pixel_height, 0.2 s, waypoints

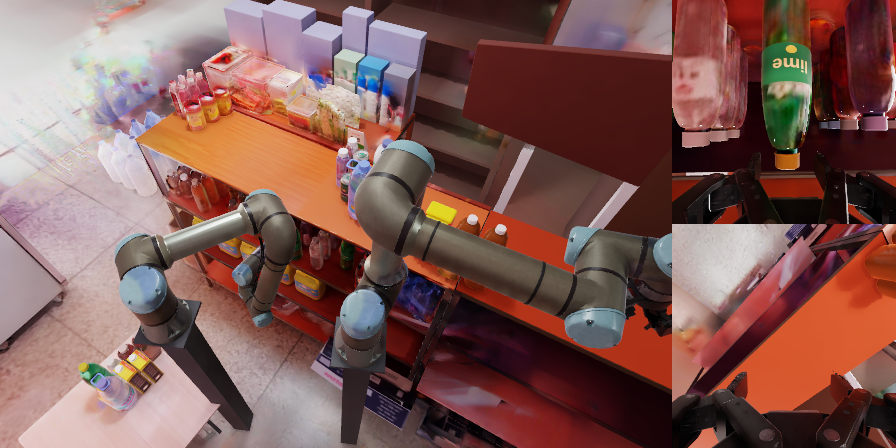R 663 787 406, 38 91 18, -26 -9 96, 88. L -202 1319 1038, 50 17 85, -86 -1 50, 60. Camera 1541, 0 77 63, 100 0 0

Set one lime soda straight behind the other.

R636307754500500500500 L290229222500500500499
